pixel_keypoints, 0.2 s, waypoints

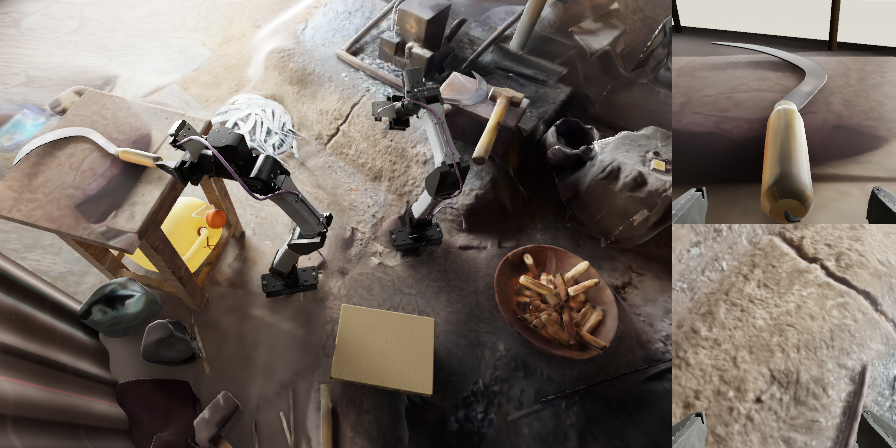R 176 -368 1321, -42 1 91, -5 -100 -2, 58. L -391 -162 888, -96 -21 19, 28 -82 50, 62. Camera 1280, 0 -52 -85

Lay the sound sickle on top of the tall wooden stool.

R570328500551357500550328500 L383412502346378504327421501
